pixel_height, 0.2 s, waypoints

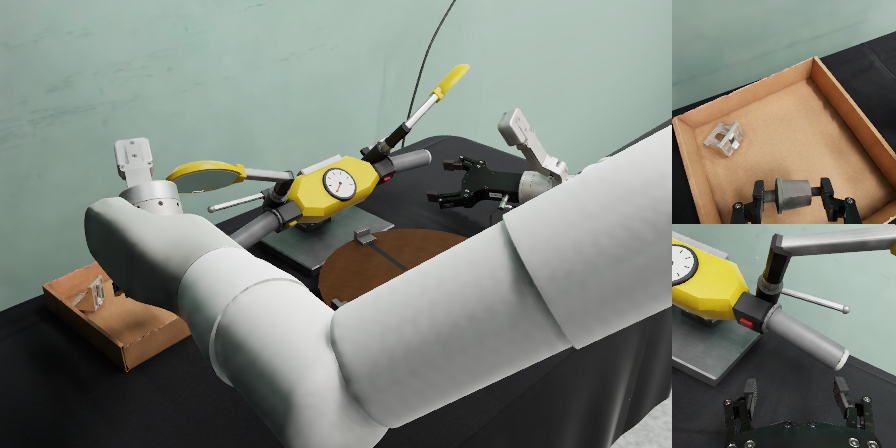R 179 537 1079, -87 13 48, 42 -32 85, 70. L -250 547 793, -26 71 65, 93 0 37, 51. Camera 613, 0 50 87, 100 0 0

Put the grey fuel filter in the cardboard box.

L151286054500499500460
